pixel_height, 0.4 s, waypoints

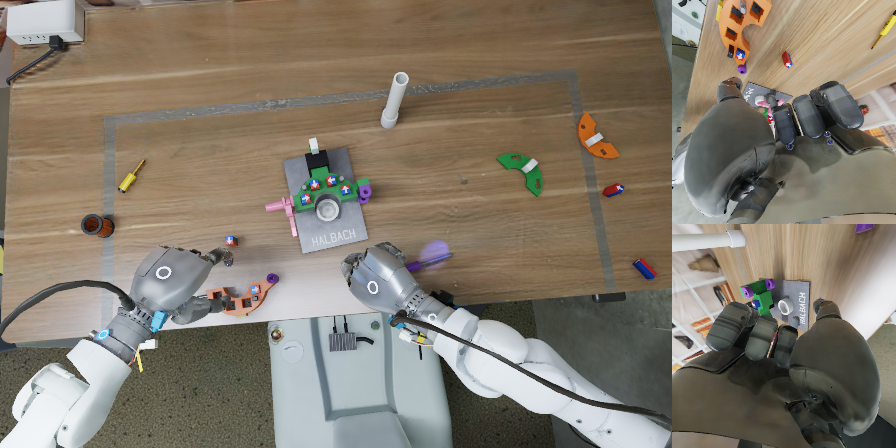R 62 789 51, 10 86 50, 79 24 -57, 31, tips -56 -140 236, -54 -179 234, -27 -142 136, -6 -143 132, 16 -145 128. L -192 733 18, 21 98 -2, 2 1 100, 49, tips -53 140 228, -52 199 229, -21 153 128, -1 156 123, 20 157 118. Camera 888, 0 99 16, 100 0 0

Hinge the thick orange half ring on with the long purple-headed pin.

R400268071473550510503i500500500 L220307081507538523503t500500500
